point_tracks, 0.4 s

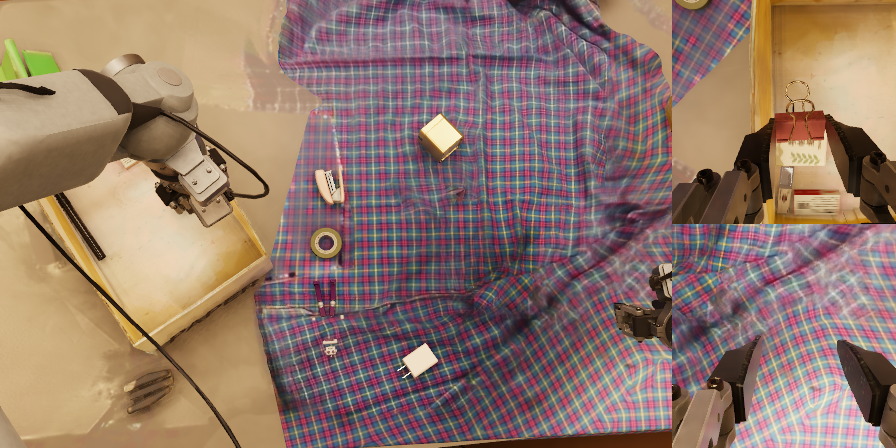R 402 110 1090, -3 -8 100, 100 -9 3, 52. L -179 -32 1123, 3 26 96, -78 61 -14, 31. Camera 1238, 0 -23 -97
0: (676.9, 325.0, 0.970)
1: (610.1, 309.2, 1.089)
2: (663.0, 304.2, 1.091)
10: (188.3, 172.8, 1.007)
11: (191.2, 212.2, 1.119)
12: (221.1, 189.6, 1.126)

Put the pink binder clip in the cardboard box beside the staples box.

0: (676.8, 325.0, 0.970)
1: (610.0, 309.2, 1.089)
2: (662.9, 304.3, 1.091)
10: (158.6, 145.2, 1.021)
11: (166.1, 182.2, 1.135)
12: (189.2, 165.7, 1.140)
